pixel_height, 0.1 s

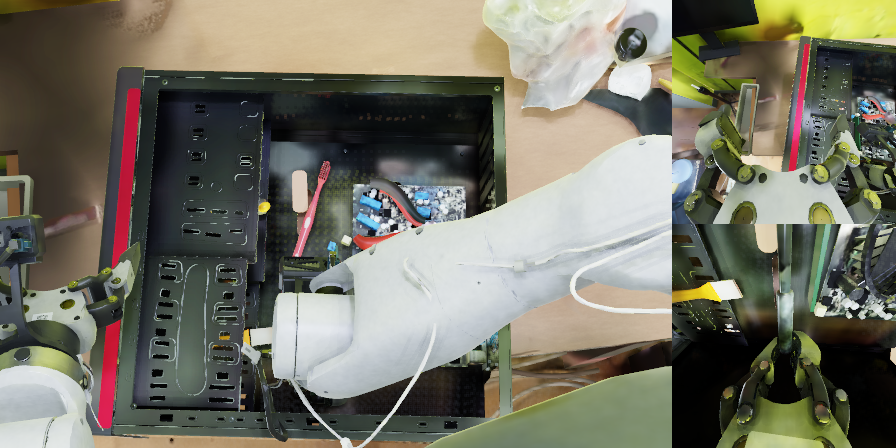R -20 1019 91, -7 100 -6, 100 7 0, 15. L -256 806 189, -10 58 81, 99 0 13, 121. Camera 1079, 0 96 26, 100 0 0

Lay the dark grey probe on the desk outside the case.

R321376066501499500485
